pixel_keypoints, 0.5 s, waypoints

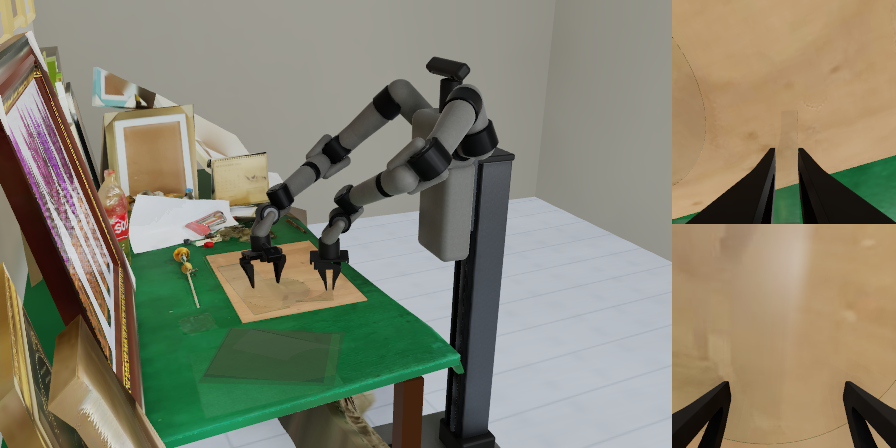R -198 161 1898, 9 98 15, -90 15 -41, 70. L -17 166 1828, 1 94 35, 100 -2 2, 14. Camera 821, 0 -94 -34

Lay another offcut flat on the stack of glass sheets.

R424514500446571502413581499 L480556410484623412476623412
